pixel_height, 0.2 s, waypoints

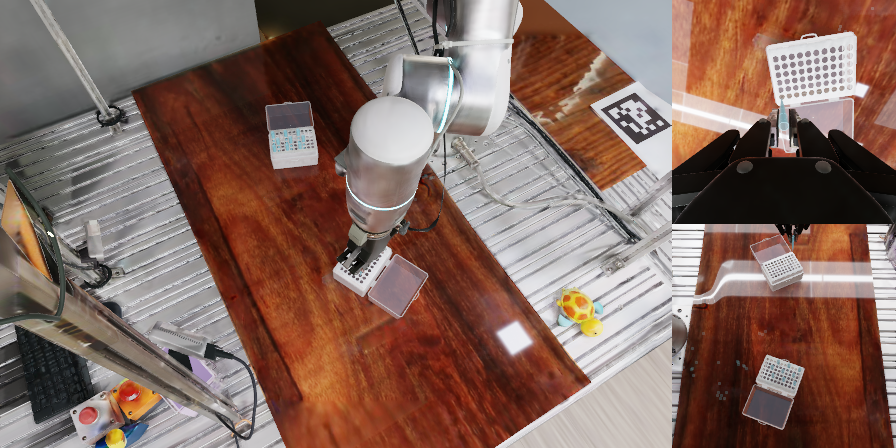R 75 852 343, 0 100 0, 69 0 72, 9. Camera 1001, 2 89 45, 100 -2 0

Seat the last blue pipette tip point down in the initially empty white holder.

R349216166500514501491
